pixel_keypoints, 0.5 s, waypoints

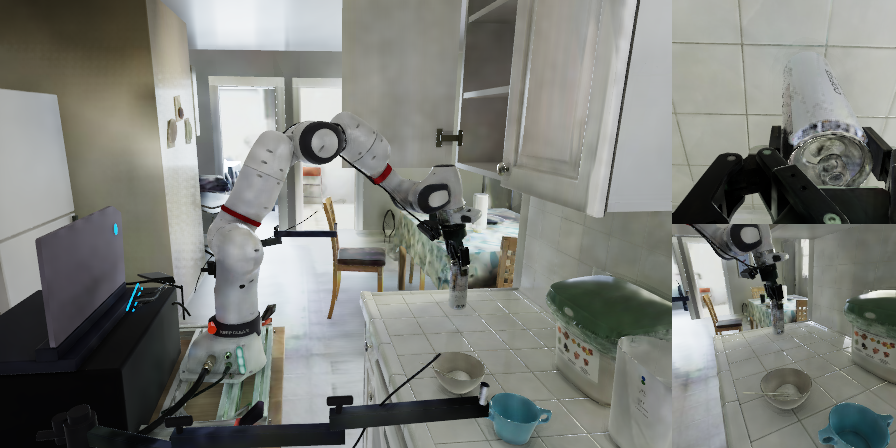R 400 149 1358, 21 94 25, -11 -24 97, 58. Camera 646, 0 -97 -24

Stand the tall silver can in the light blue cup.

R637524318650594314634577332
